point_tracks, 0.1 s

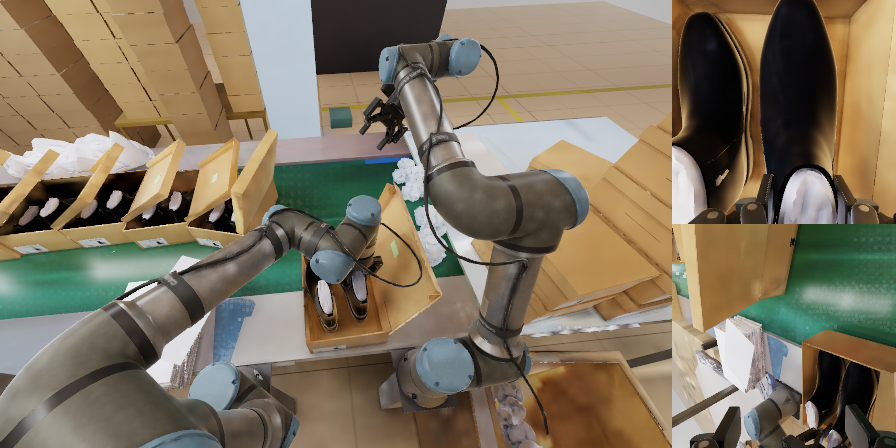R 104 -253 787, -63 71 31, 72 38 59, 79. L 63 166 787, 2 62 78, 98 -15 10, 45. Camera 912, -2 -62 -79
0: (397.8, 107.6, 0.750)
1: (359.3, 131.6, 0.758)
2: (380.0, 149.9, 0.816)
10: (358.9, 257.9, 0.693)
11: (367.1, 276.4, 0.790)
12: (346.3, 280.2, 0.783)

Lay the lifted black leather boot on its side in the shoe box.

0: (397.8, 107.6, 0.750)
1: (359.3, 131.6, 0.758)
2: (380.1, 149.9, 0.816)
10: (360.6, 243.6, 0.633)
11: (362.3, 266.6, 0.728)
12: (353.9, 268.1, 0.726)
